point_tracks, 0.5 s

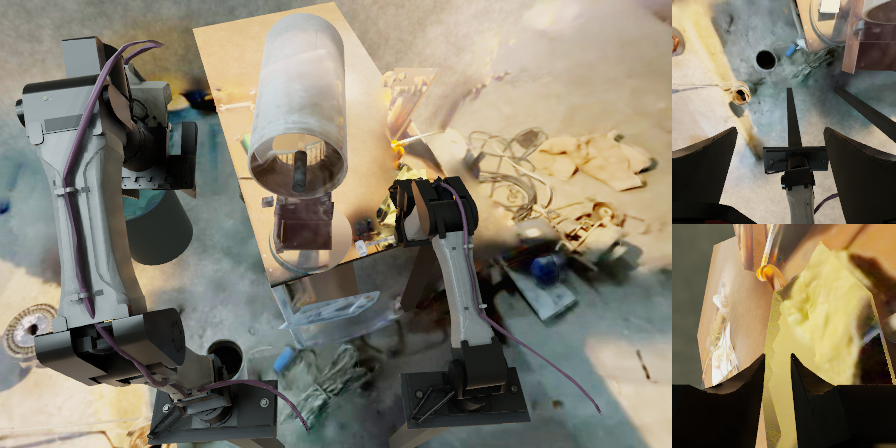R 188 -115 1215, 20 -62 76, 47 74 48, 24. L -272 -55 653, -2 10 99, 100 -1 2, 87. Camera 1020, 1 -54 -84
0: (396.2, 209.1, 1.124)
1: (397.1, 179.0, 1.205)
2: (402.9, 190.7, 1.226)
10: (127.3, 172.0, 0.534)
11: (198.0, 188.7, 0.654)
12: (129.7, 189.6, 0.652)

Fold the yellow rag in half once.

0: (406.8, 215.3, 1.126)
1: (406.2, 186.3, 1.209)
2: (407.3, 191.7, 1.221)
10: (127.3, 171.9, 0.534)
11: (198.0, 188.6, 0.654)
12: (129.7, 189.5, 0.652)
